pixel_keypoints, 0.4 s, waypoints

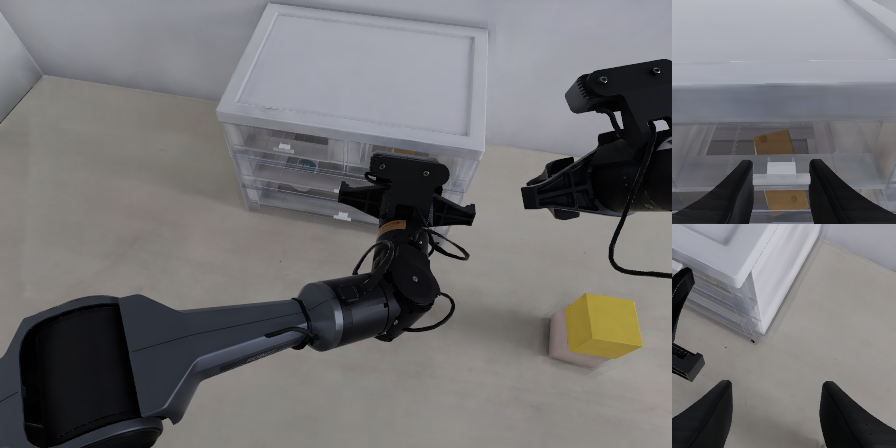R 235 -42 450, -14 -3 99, 97 -20 13, 47. L 97 -70 575, 18 -64 75, 98 18 -8, 29. Camera 634, 0 -53 -85

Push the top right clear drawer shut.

R824426499694450500751432500 L567510501598430499546417503
